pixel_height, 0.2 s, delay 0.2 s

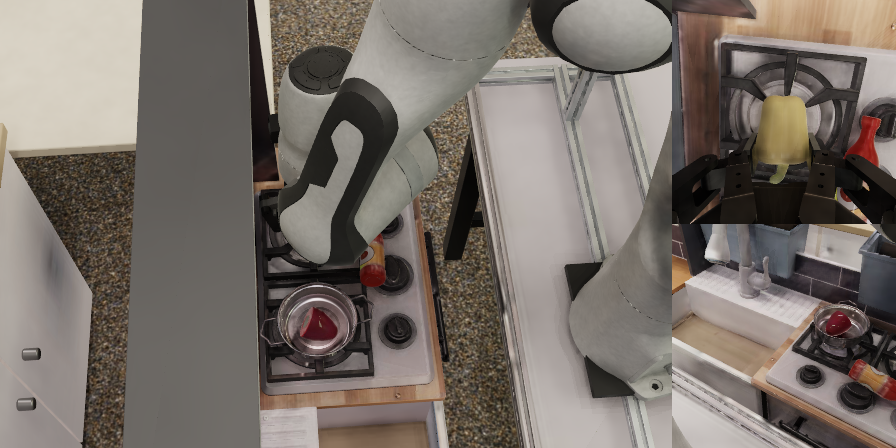R -31 1006 541, -6 100 -1, 98 6 18, 40. Camera 1049, 0 88 48, 100 0 0

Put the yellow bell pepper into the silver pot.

R317227081482518501461
